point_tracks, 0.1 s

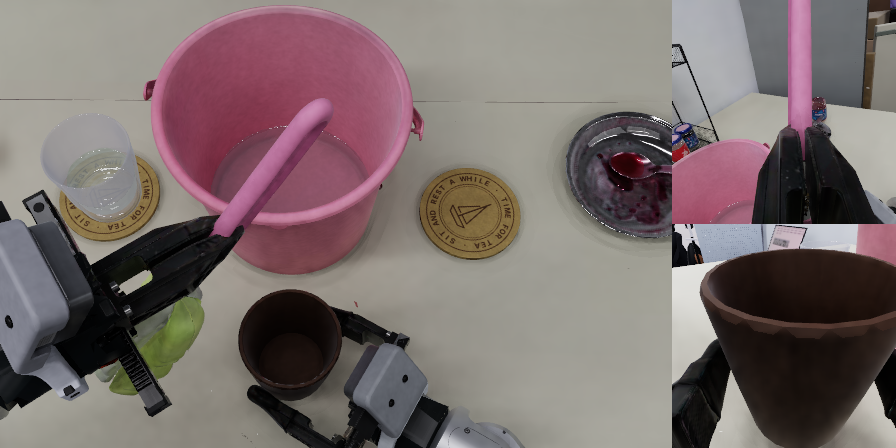R -32 109 628, -85 -43 30, 52 -77 37, 73. L -60 5 402, 84 -49 22, 54 81 -23, 3. Camera 693, 0 -42 -91
0: (426.1, 431.1, 0.592)
1: (265.4, 404.8, 0.611)
2: (326.0, 310.7, 0.645)
10: (6.9, 354.7, 0.375)
11: (232.0, 251.4, 0.399)
12: (210.0, 215.6, 0.404)

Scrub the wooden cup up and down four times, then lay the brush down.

0: (426.0, 431.3, 0.592)
1: (279.1, 383.7, 0.619)
2: (313.3, 330.5, 0.638)
10: (43.9, 376.4, 0.390)
11: (245.6, 252.8, 0.393)
12: (224.3, 222.5, 0.398)
